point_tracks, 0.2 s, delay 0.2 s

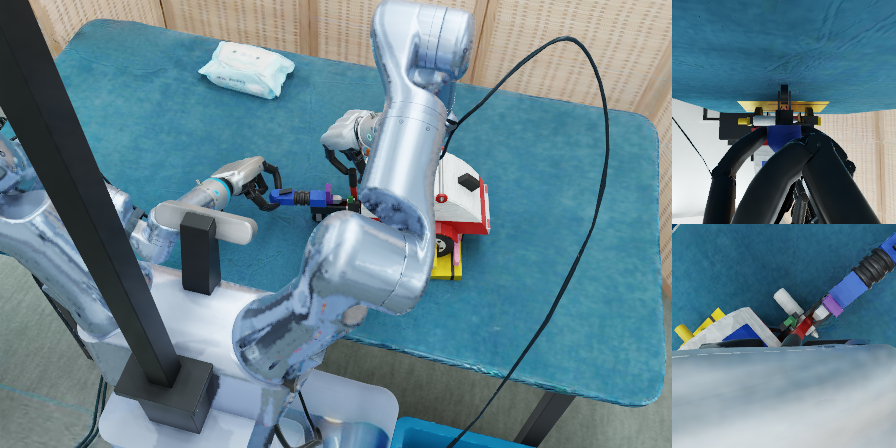R 31 -87 1200, 4 80 60, -65 -43 63, 30, tips -8 97 115, -25 120 141, -25 80 84, -39 82 69, -57 80 62. L -110 -49 1273, 88 34 34, 8 -80 60, 27, tips 26 93 114, 56 116 140, 46 80 85, 53 84 62, 67 80 48. Camera 1058, 1 -59 -80
0: (351.4, 114.9, 1.129)
1: (362.8, 180.9, 1.184)
2: (344.1, 170.0, 1.216)
3: (-0.008, 0.097, 0.115)
4: (-0.025, 0.120, 0.141)
5: (-0.025, 0.080, 0.084)
6: (-0.039, 0.082, 0.069)
7: (-0.057, 0.080, 0.062)
10: (218.4, 175.1, 1.233)
11: (279.5, 188.5, 1.287)
12: (276.2, 207.9, 1.259)
13: (0.026, 0.093, 0.114)
14: (0.056, 0.116, 0.140)
15: (0.046, 0.080, 0.085)
16: (0.053, 0.084, 0.062)
17: (0.067, 0.080, 0.048)

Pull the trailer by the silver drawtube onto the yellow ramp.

0: (351.3, 113.8, 1.128)
1: (365.0, 180.6, 1.182)
2: (343.0, 167.7, 1.219)
4: (-0.025, 0.121, 0.141)
10: (218.4, 175.1, 1.233)
11: (278.6, 194.0, 1.279)
12: (277.2, 202.2, 1.267)
14: (0.056, 0.115, 0.139)
